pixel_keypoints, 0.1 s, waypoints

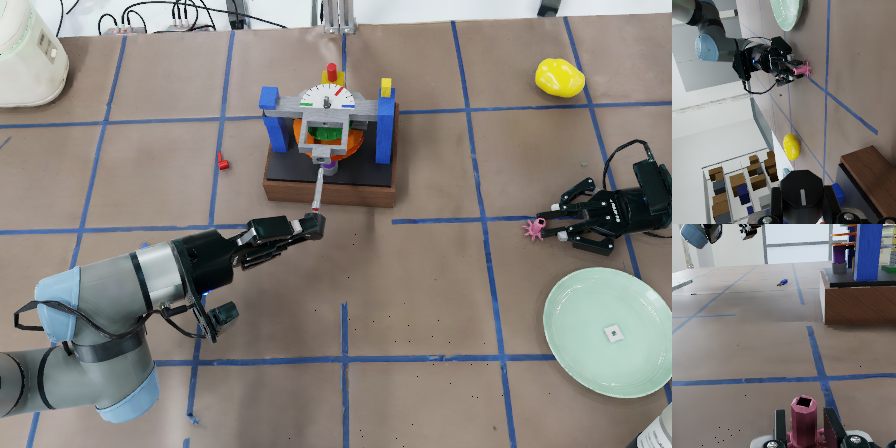R 355 1 837, -95 17 26, -5 -90 43, 28. L -43 8 678, 87 -28 40, -29 36 89, 30. Camera 802, -5 -42 -91

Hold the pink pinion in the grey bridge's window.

R784482500711522499703480501 L385548501466516493473501508
